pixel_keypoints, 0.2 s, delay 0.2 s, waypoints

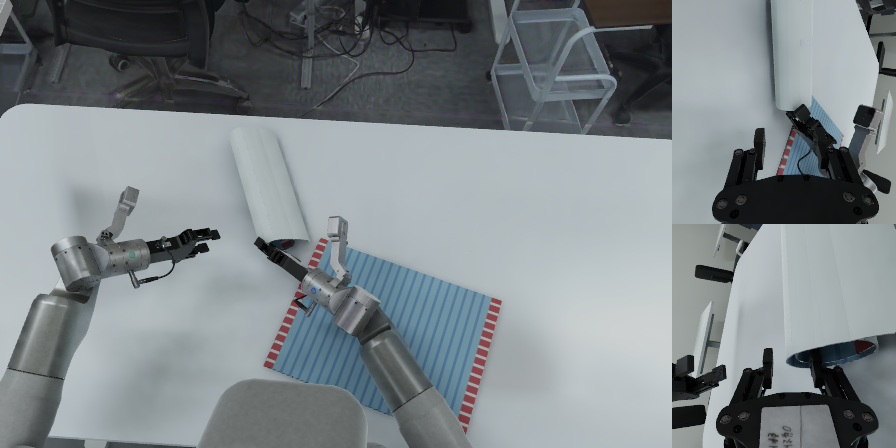R -142 46 1254, -70 -46 55, 47 29 84, 33. L -255 35 1190, 69 -14 71, 56 -52 -64, 44. Camera 1176, 1 -48 -88

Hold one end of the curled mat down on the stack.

R470569506425521507437530503 L316543500378512498363540502
